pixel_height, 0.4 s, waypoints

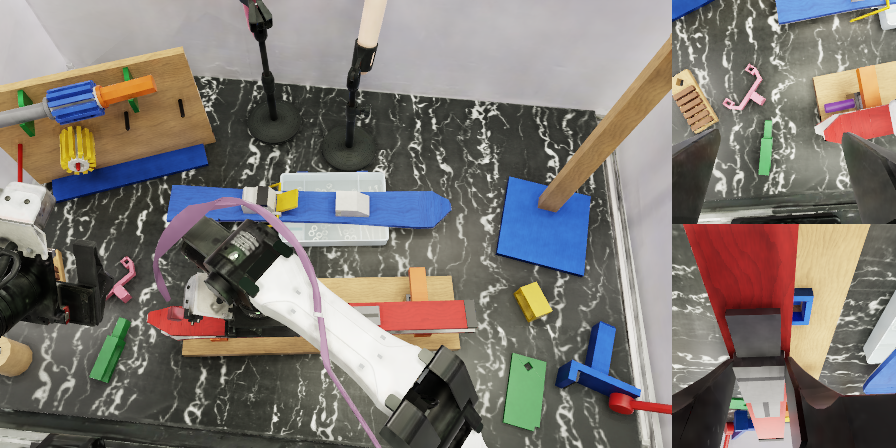R -57 760 193, -1 100 0, -3 0 100, 36. L -321 607 207, 13 65 75, 98 1 -18, 91. Camera 893, 1 91 41, 100 -1 0

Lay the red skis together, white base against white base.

R291318120500501499464
